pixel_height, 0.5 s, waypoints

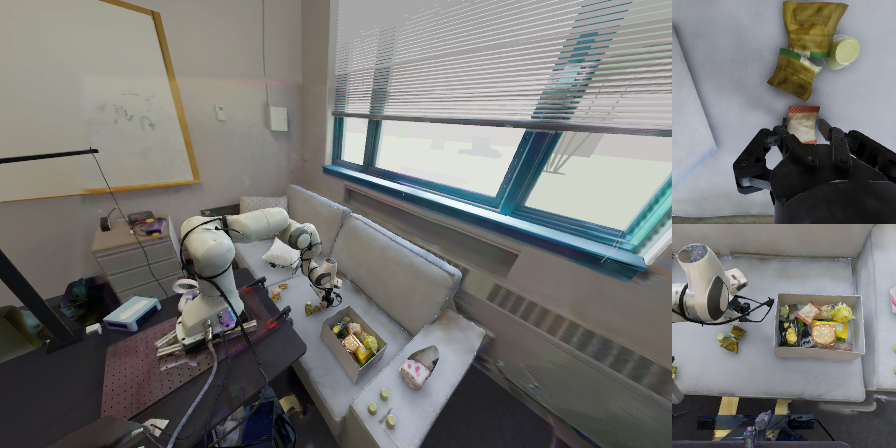R -2 1070 941, -6 100 -5, -55 1 84, 56. Camera 1075, 3 45 89, 100 -6 0

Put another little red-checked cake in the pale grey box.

R326303005500500500497
